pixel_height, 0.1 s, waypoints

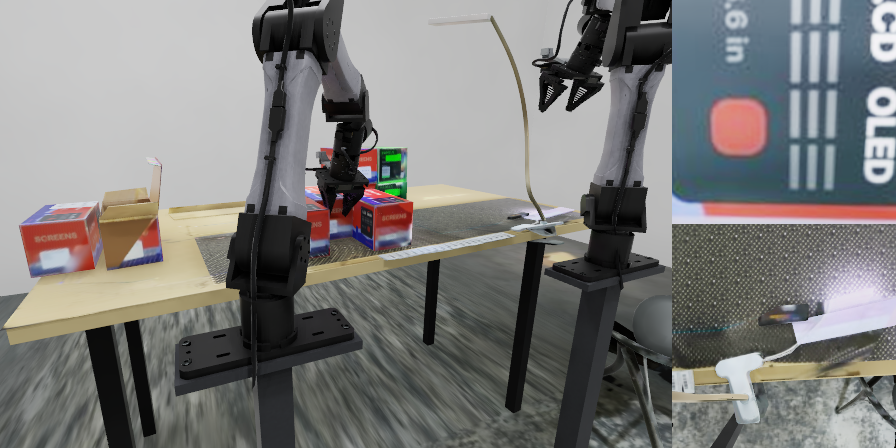R 548 -48 945, -17 89 43, 93 0 37, 94. L 0 183 798, -16 95 27, 92 4 39, 41. Camera 254, 0 26 97, 100 0 0

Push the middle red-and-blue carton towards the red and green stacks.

L335210072503502498499
